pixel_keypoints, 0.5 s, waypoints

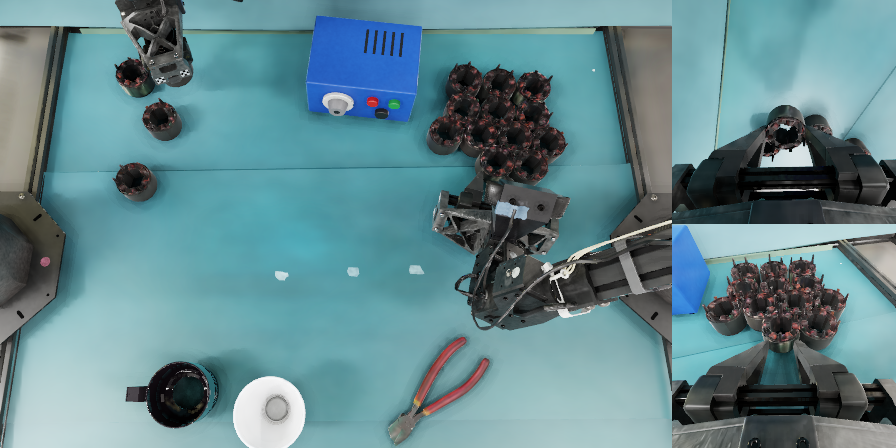R 219 -59 699, 20 -74 64, 98 21 -6, 30. L -225 -226 695, 0 29 96, 34 90 -27, 45. Camera 677, 0 -28 -96

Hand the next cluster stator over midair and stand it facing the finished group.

R657561479641451479674461479 L336172412370287433361250423
